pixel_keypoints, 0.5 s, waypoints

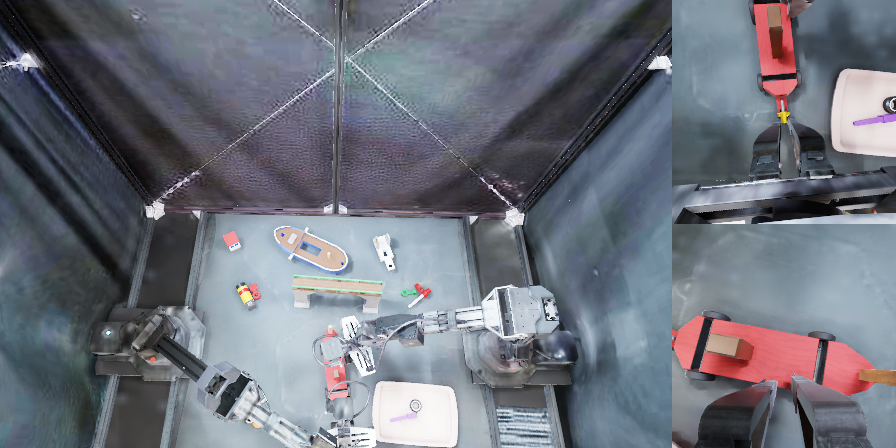R 17 358 1155, -45 52 73, -32 -85 41, 10. L 14 512 1109, -3 -9 100, 100 -8 3, 9. Camera 1251, 1 -44 -90

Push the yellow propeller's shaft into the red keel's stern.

R523672512501699511498687508 L508834500509792500502793500
